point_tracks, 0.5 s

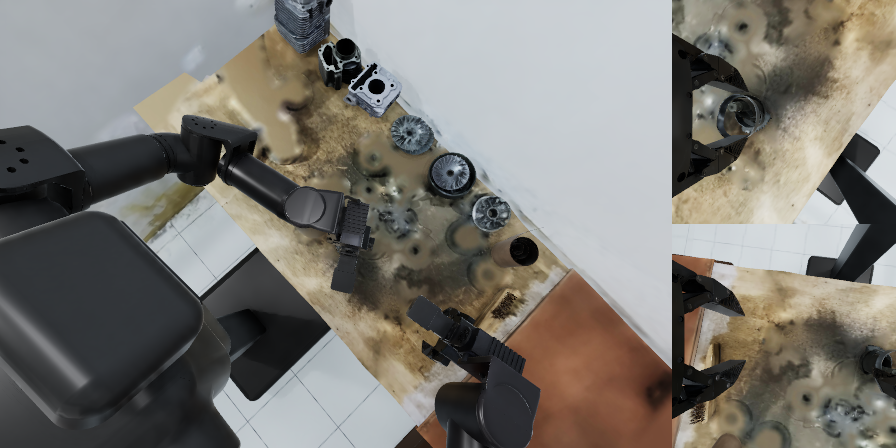R 238 254 742, -2 18 98, 59 -79 16, 70. L 36 53 851, 0 19 98, -98 -21 4, 69. Camera 912, 1 -18 -98
0: (455.7, 339.8, 0.624)
1: (425.6, 346.9, 0.734)
2: (445.8, 314.9, 0.749)
10: (351.4, 237.1, 0.733)
11: (333.4, 240.0, 0.853)
12: (365.2, 246.9, 0.849)

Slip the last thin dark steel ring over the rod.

0: (455.6, 339.8, 0.624)
1: (425.6, 347.0, 0.734)
2: (445.8, 314.8, 0.749)
10: (350.5, 238.1, 0.770)
11: (336.8, 241.5, 0.889)
12: (359.9, 246.4, 0.887)
